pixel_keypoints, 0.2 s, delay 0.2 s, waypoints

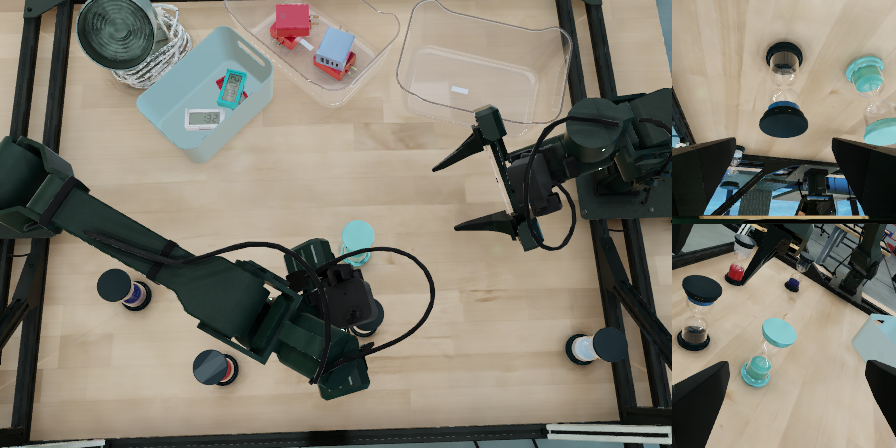R 152 -36 777, -91 33 26, -38 -91 -17, 79. L 26 118 776, 58 6 81, -28 -92 27, 79. Camera 909, 1 -27 -96

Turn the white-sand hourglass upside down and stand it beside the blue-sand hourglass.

R706411499629514500601407498 L461644491507577493530692492
